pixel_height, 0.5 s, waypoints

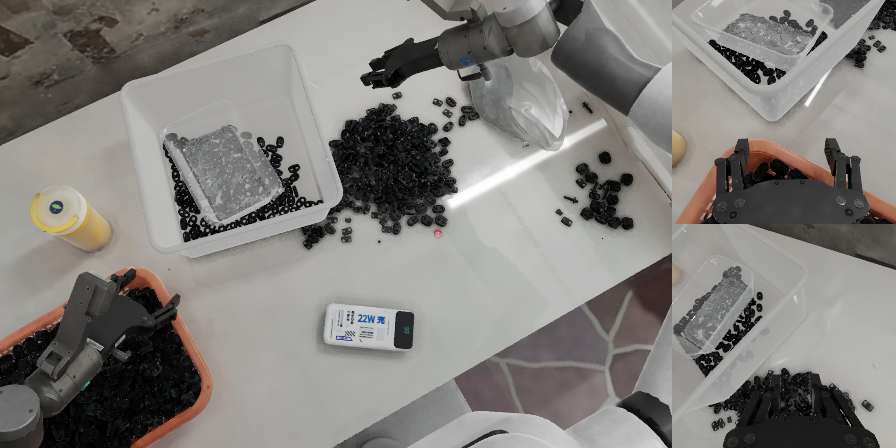R 57 827 490, -71 69 15, 43 26 86, 28. L -274 888 162, 39 58 72, 87 1 -49, 72. Camera 1016, 0 96 28, 100 0 0

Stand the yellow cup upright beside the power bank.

R373072189500500500499 L048268128518464492501
